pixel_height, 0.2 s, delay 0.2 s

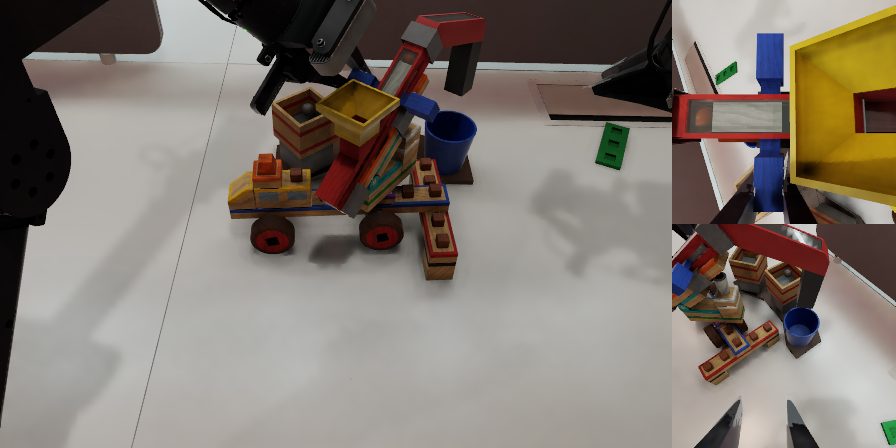R 269 302 466, -64 62 45, 58 2 81, 26. L 29 335 513, 75 66 3, -49 59 -64, 16. Camera 533, 2 74 68, 100 -2 0

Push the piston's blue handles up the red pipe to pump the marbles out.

R614081231500500500501 L363058214504499498484
